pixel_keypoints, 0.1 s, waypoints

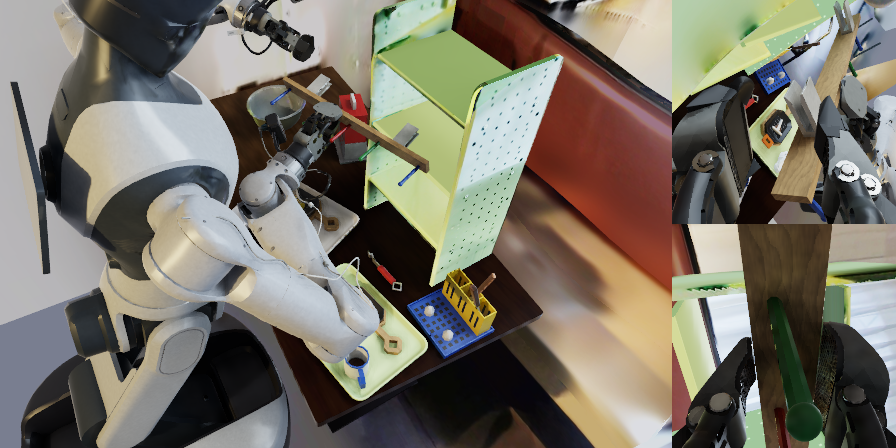R -3 -238 1113, 59 -77 26, -20 -45 -87, 36. L -67 -396 1168, 84 53 -12, -19 8 -98, 33. Camera 1077, 0 -65 -76

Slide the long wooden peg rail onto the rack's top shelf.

R472384463511332453509322481 L427204502468225490476237496
